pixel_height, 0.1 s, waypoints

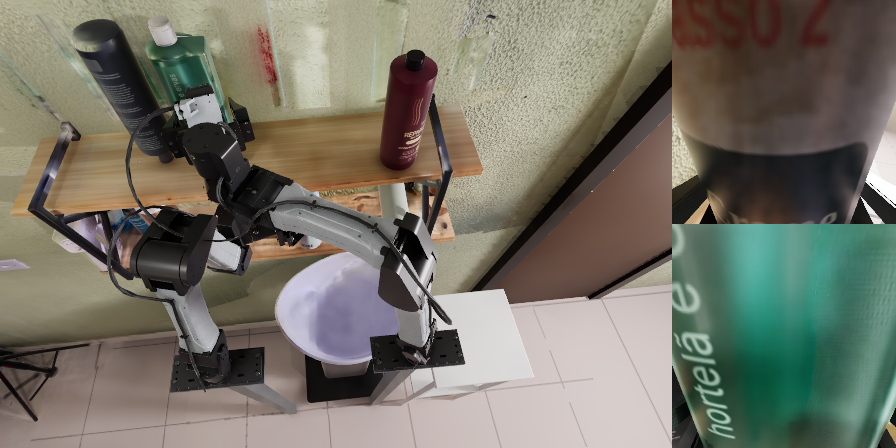R -248 459 510, -35 -1 94, 94 1 35, 97. L -86 755 477, 93 3 36, 36 -1 -93, 71. Camera 884, -2 86 51, 100 2 0

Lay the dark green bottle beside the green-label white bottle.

R203116410499500497501 L304210126499494500460
